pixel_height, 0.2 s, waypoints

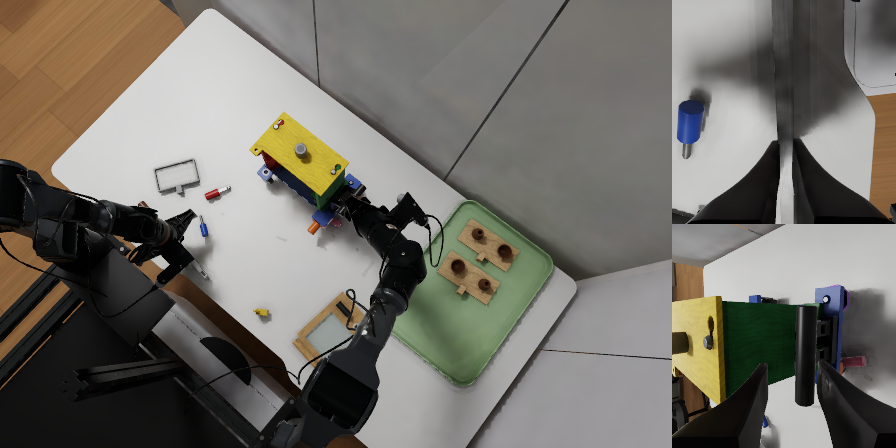R 36 1006 262, -38 67 64, 56 72 -42, 35. L -375 1159 212, -3 100 4, -73 1 -68, 10. Camera 1191, 0 98 22, 100 0 0

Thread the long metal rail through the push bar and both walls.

R348210214499495498501 L181242049502516497490
